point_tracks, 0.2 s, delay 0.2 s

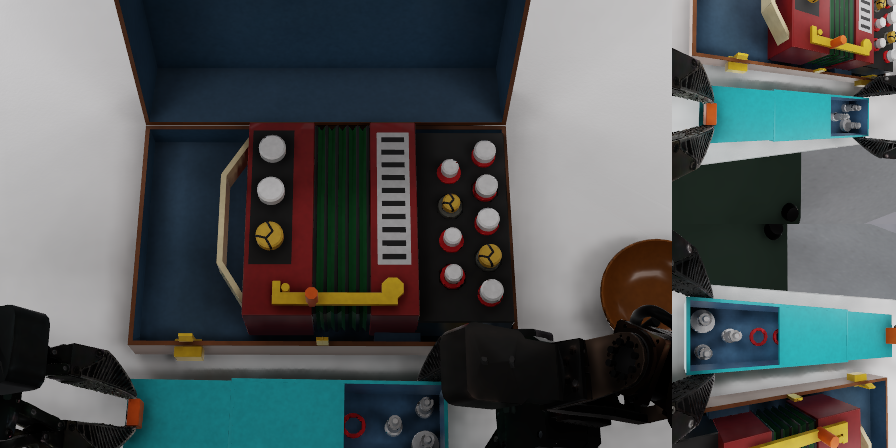R 73 165 826, -56 29 78, 1 -93 36, 64. L -172 150 798, 59 28 76, 0 94 -35, 22. Camera 861, -1 -36 -93
0: (527.2, 402.0, 0.733)
1: (425.4, 475.8, 0.811)
2: (423.4, 373.5, 0.841)
10: (-6.4, 388.1, 0.707)
11: (119.3, 437.9, 0.791)
12: (123.1, 385.5, 0.805)

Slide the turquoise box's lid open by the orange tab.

0: (528.7, 402.1, 0.734)
1: (427.0, 470.2, 0.814)
2: (425.4, 378.2, 0.841)
10: (-71.0, 387.3, 0.709)
11: (60.9, 430.6, 0.795)
12: (64.4, 391.1, 0.806)
